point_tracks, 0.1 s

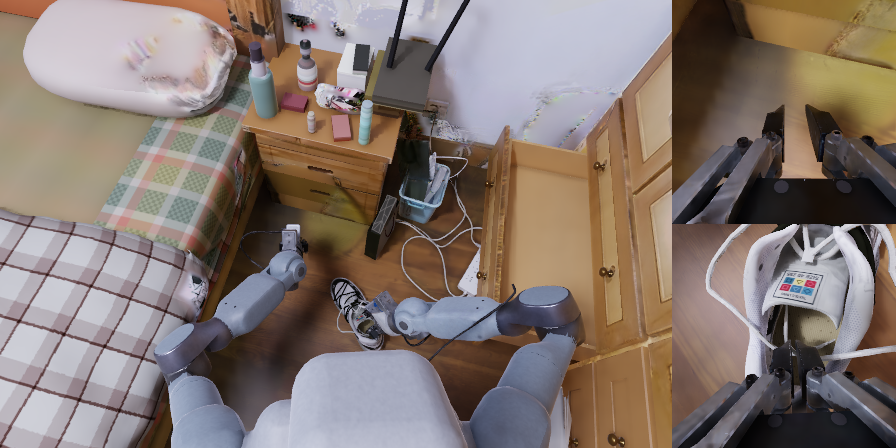R 104 352 1369, -34 37 87, 73 -49 49, 5. L -136 49 1439, -1 -25 97, 100 0 1, 20. Camera 1448, 1 -47 -88
0: (383.9, 325.9, 1.265)
1: (365.2, 334.0, 1.363)
2: (370.6, 329.3, 1.375)
10: (293.5, 249.0, 1.323)
11: (302.2, 238.2, 1.439)
12: (290.7, 238.2, 1.439)

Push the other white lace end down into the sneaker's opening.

0: (383.5, 324.2, 1.264)
1: (364.8, 332.1, 1.363)
2: (370.2, 327.3, 1.375)
10: (293.4, 248.9, 1.323)
11: (302.3, 238.1, 1.439)
12: (290.7, 238.2, 1.439)
